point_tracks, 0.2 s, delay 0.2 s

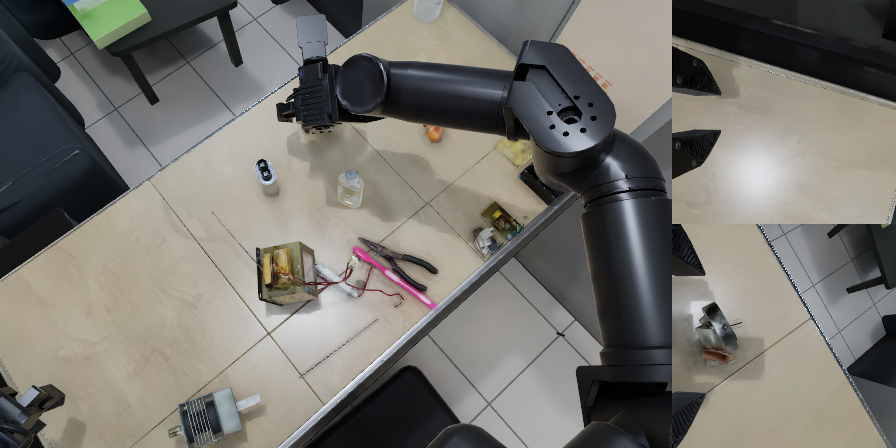R -35 -214 942, -4 -10 99, 100 -9 3, 98. L -435 279 720, -15 22 96, 58 -77 26, 32. Camera 904, 0 -33 -95
0: (318.2, 105.2, 0.823)
1: (288.1, 116.7, 0.941)
2: (348.3, 111.6, 0.944)
10: (2.8, 426.1, 0.604)
11: (57.3, 396.1, 0.727)
12: (31.6, 426.7, 0.713)

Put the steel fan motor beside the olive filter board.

0: (319.8, 108.9, 0.854)
1: (289.1, 121.1, 0.970)
2: (346.8, 113.5, 0.976)
10: (2.8, 426.2, 0.604)
11: (57.3, 396.2, 0.726)
12: (31.6, 426.7, 0.713)
